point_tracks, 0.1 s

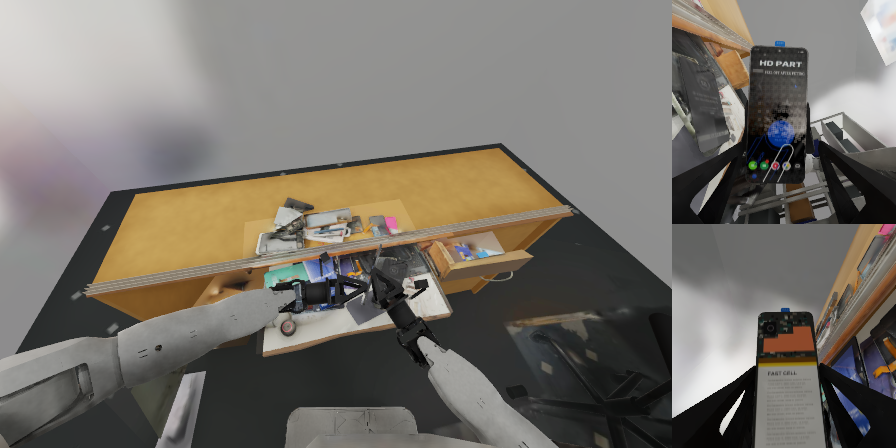R 104 136 635, -52 -80 29, 4 31 95, 71. L 68 169 620, 99 -12 0, -4 -32 -95, 89. Base. Camera 727, 0 -63 -77
0: (401.2, 314.4, 0.601)
1: (376.6, 272.0, 0.592)
2: (372.7, 275.8, 0.679)
10: (316.6, 293.4, 0.619)
11: (363.1, 286.3, 0.568)
12: (360.4, 289.0, 0.671)
base: (0.000, 0.000, 0.000)

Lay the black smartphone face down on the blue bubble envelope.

0: (400.6, 314.2, 0.601)
1: (374.5, 272.8, 0.615)
2: (372.8, 275.3, 0.662)
10: (308.9, 293.8, 0.615)
11: (355.0, 286.7, 0.563)
12: (353.6, 289.3, 0.667)
